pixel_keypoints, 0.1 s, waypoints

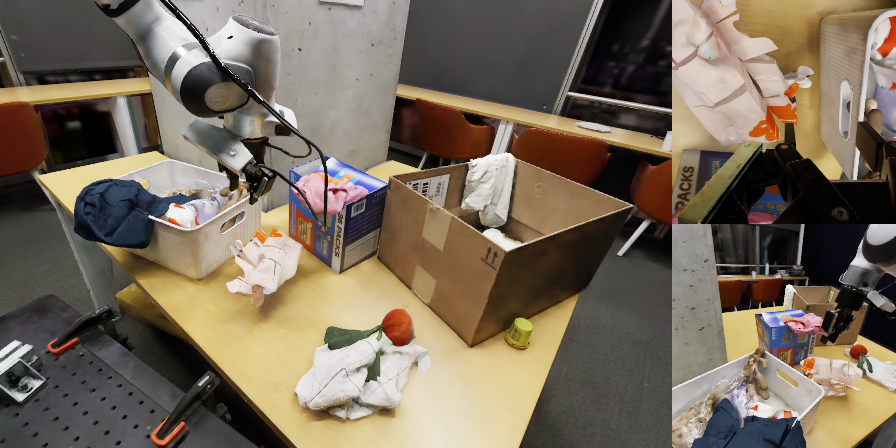R -202 -68 764, -24 67 70, -82 -53 23, 53. Camera 606, 7 -86 -51

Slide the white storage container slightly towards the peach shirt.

R403373546420453535393432543
